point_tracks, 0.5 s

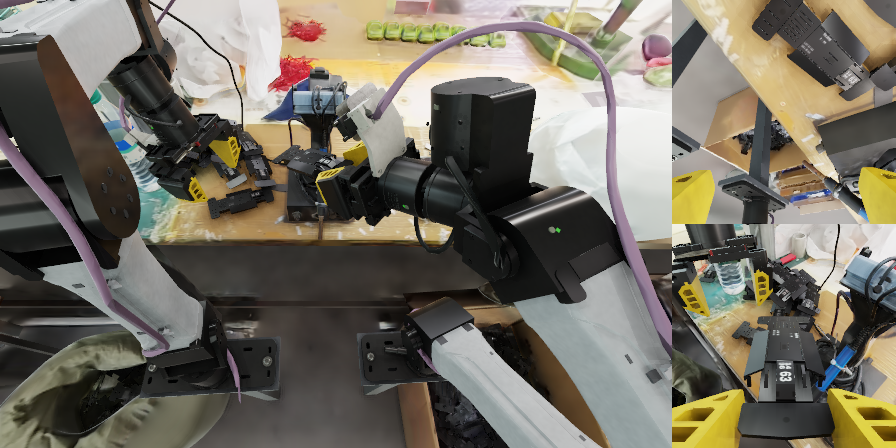R 4 -70 401, -68 -29 67, 66 -64 39, 43. L -197 -75 517, 28 61 74, 42 -77 48, 74. Camera 1272, 3 -52 -85
0: (420.8, 188.8, 0.321)
1: (322.9, 183.3, 0.389)
2: (355.1, 155.0, 0.414)
10: (166.0, 114.3, 0.428)
11: (232.2, 158.7, 0.539)
12: (197.6, 199.1, 0.494)

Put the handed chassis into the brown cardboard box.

0: (488.1, 173.1, 0.307)
1: (427.5, 177.1, 0.424)
2: (441.6, 175.7, 0.427)
10: (90.0, 139.2, 0.386)
11: (171.5, 172.2, 0.508)
12: (126.3, 216.3, 0.475)
